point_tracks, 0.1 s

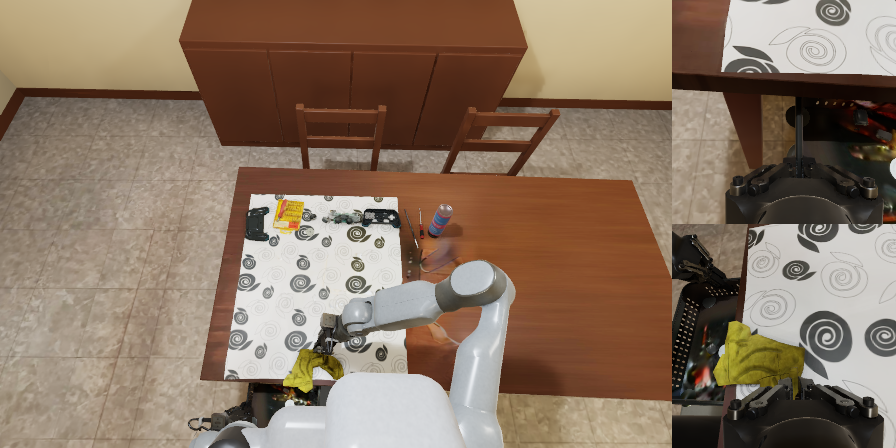R -72 419 1258, -45 55 70, -1 -79 62, 9. L -292 600 1285, 14 -4 99, 99 -2 -14, 6. Camera 1347, 0 -47 -89
0: (330.1, 338.1, 1.174)
1: (314.1, 355.0, 1.250)
2: (314.4, 346.2, 1.267)
10: (235.3, 421.1, 1.167)
11: (253.2, 401.8, 1.284)
12: (245.8, 401.4, 1.287)

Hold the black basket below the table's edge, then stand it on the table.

0: (332.0, 332.2, 1.184)
1: (316.2, 348.3, 1.261)
2: (316.3, 342.4, 1.274)
10: (235.3, 421.0, 1.167)
11: (252.4, 401.7, 1.284)
12: (246.7, 401.4, 1.287)
